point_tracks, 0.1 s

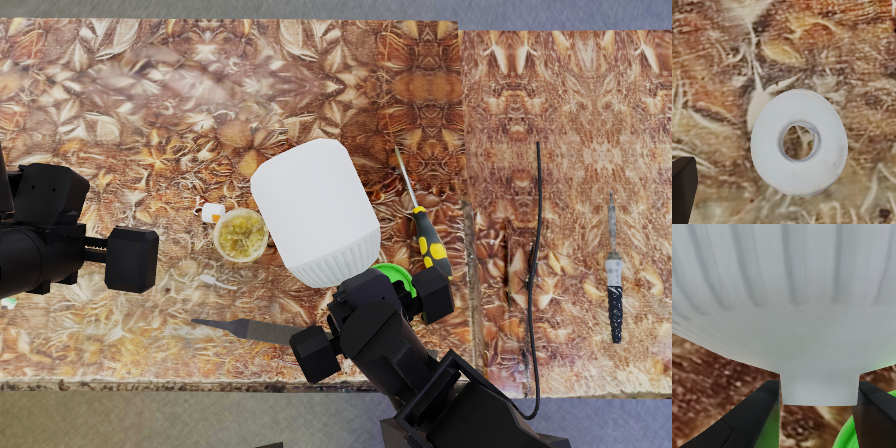R 19 82 604, -34 -43 83, 90 -42 15, 20. L -270 21 562, 7 -9 99, 99 13 -6, 74. Camera 636, 0 -33 -94
0: (394.0, 353.4, 0.504)
1: (336.8, 297.1, 0.601)
2: (365.8, 282.8, 0.607)
10: (29.8, 258.5, 0.443)
11: (141.6, 247.6, 0.559)
12: (63.6, 236.4, 0.565)

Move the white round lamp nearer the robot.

0: (393.2, 352.8, 0.503)
1: (328.3, 299.9, 0.599)
2: (372.9, 277.9, 0.608)
10: (30.0, 258.6, 0.443)
11: (141.8, 247.7, 0.559)
12: (63.6, 236.5, 0.565)
